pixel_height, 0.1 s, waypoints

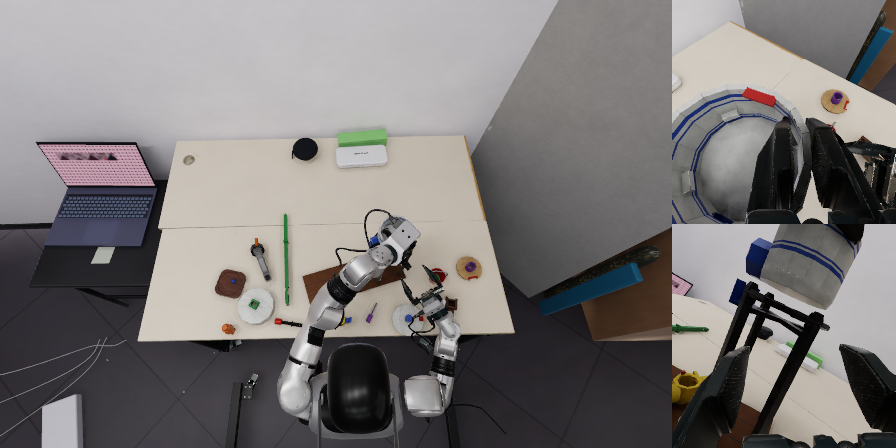R 212 934 290, -55 -29 79, 80 -44 40, 69. L 189 818 349, 66 52 55, 64 1 -77, 12. Camera 1116, -1 90 44, 100 1 0

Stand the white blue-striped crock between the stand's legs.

R414275181500500500501 L411242290501500502488
